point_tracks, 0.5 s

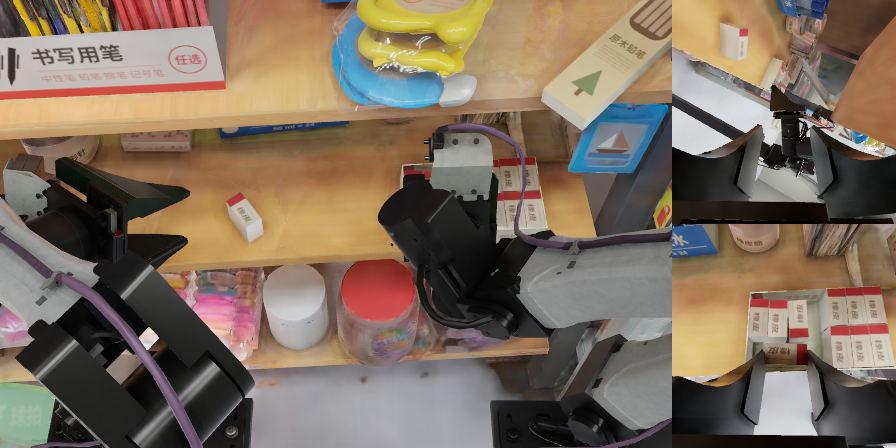R 120 -8 939, 2 -53 85, 100 -3 -4, 43. L -162 -7 819, 60 -37 71, 15 -82 -56, 53. Camera 853, -3 -51 -86
0: (453.9, 279.2, 0.837)
1: (415.3, 217.8, 0.941)
2: (471.4, 216.3, 0.938)
10: (69.5, 267.4, 0.734)
11: (172.4, 186.0, 0.799)
12: (169.5, 247.2, 0.839)

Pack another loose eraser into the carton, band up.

0: (452.7, 281.2, 0.840)
1: (417.6, 219.5, 0.943)
2: (463.9, 218.2, 0.942)
10: (69.5, 267.7, 0.735)
11: (172.4, 185.7, 0.798)
12: (169.6, 247.4, 0.840)
